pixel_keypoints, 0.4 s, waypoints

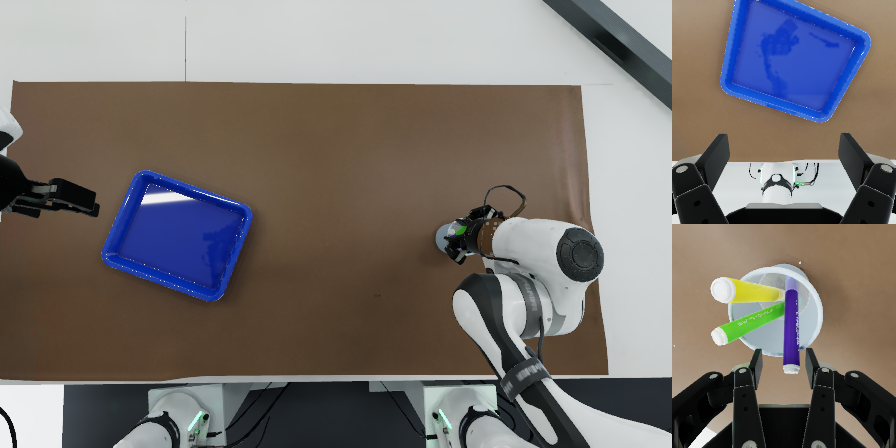R 281 17 759, -10 -7 99, -58 81 -1, 47. L -418 -19 501, -2 24 97, 100 0 2, 87. Camera 870, 3 -10 -99

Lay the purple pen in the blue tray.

R644523501619506500613520501
